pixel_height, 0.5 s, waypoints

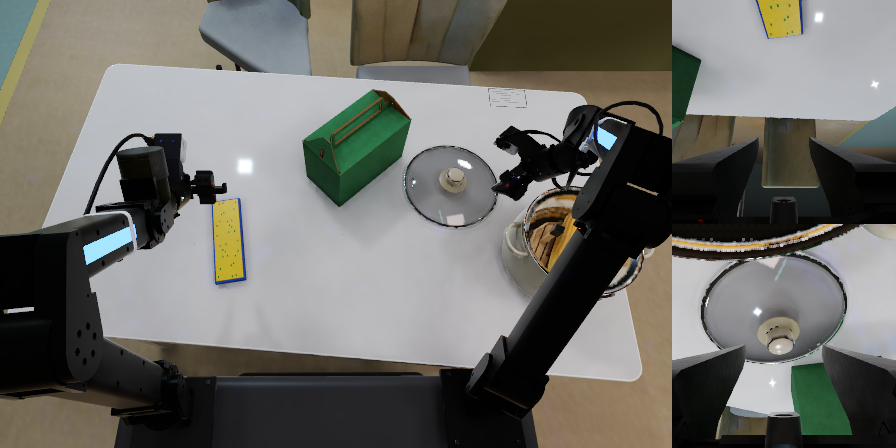R 368 768 438, -35 91 20, -73 -14 -67, 62. L -275 673 387, 1 72 70, -100 1 0, 49. Camera 912, 0 92 40, 100 0 0

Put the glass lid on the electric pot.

R461172081503547482507 L192180239500500500501
